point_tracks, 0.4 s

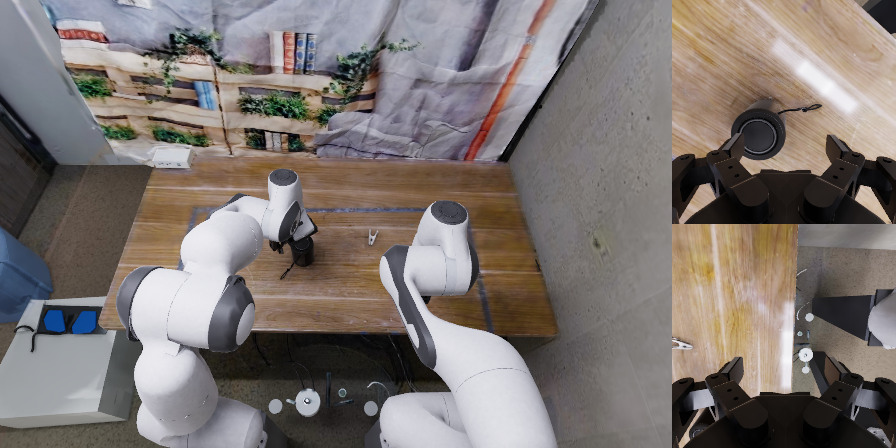R 209 155 1025, -2 55 84, 1 84 -55, 85. L -135 63 1251, -1 55 83, -82 48 -33, 85. Camera 1239, 1 -55 -84
0: (425.8, 262.3, 0.924)
1: (413.7, 265.6, 1.053)
2: (418.5, 302.7, 0.996)
10: (290.3, 222.9, 1.151)
11: (279.2, 252.0, 1.234)
12: (307.3, 235.7, 1.268)

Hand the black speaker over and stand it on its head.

10: (296.2, 219.1, 1.175)
11: (283.7, 246.4, 1.261)
12: (313.1, 233.6, 1.289)
